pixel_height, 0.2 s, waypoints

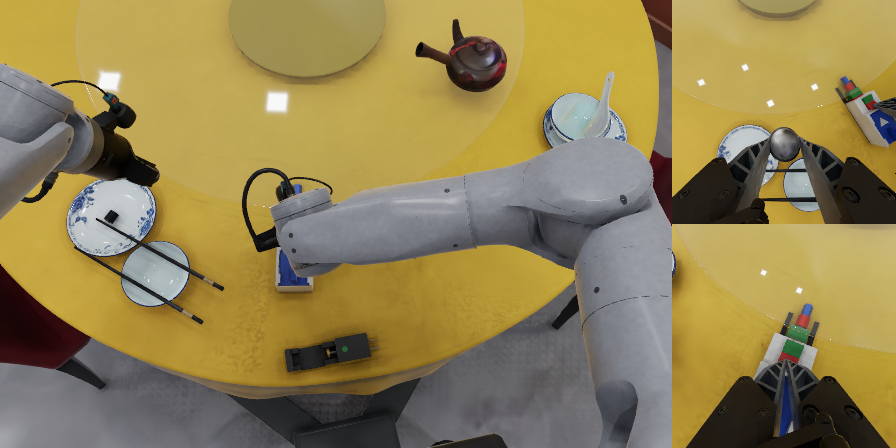R -73 797 318, -15 91 39, 93 0 38, 0. L -303 691 367, 15 95 27, 88 0 -48, 34. Camera 856, 0 93 38, 100 0 0

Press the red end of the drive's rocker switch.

R295233052500499500500 L143175165499500500488
